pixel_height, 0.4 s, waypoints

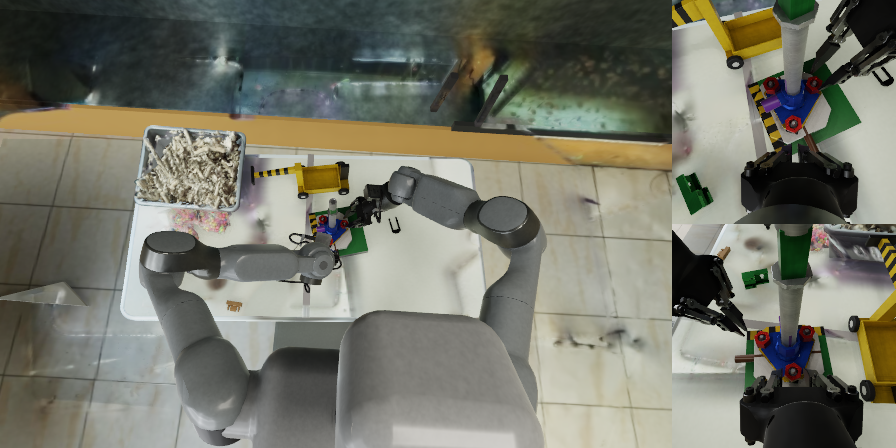R 53 1282 432, -50 86 -7, -15 0 99, 33. L -11 1296 337, 8 93 37, 97 0 -23, 11. Camera 1388, 1 95 31, 100 -1 0

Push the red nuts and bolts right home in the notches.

R346222106500500500501 L327250065500499500499
